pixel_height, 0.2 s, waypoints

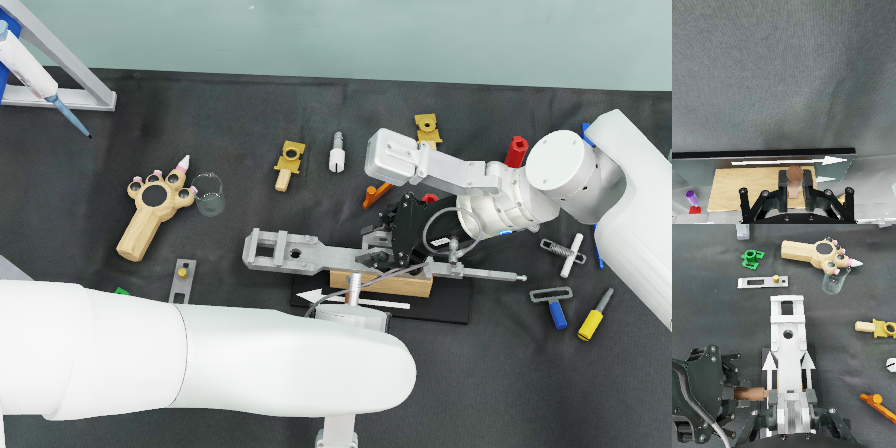R 43 847 397, -71 70 7, 11 2 99, 27. L 16 904 335, 3 89 46, -99 -3 11, 14. Camera 955, 0 89 45, 100 0 0

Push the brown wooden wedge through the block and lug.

R374245108500500500487 L351311052501500499486
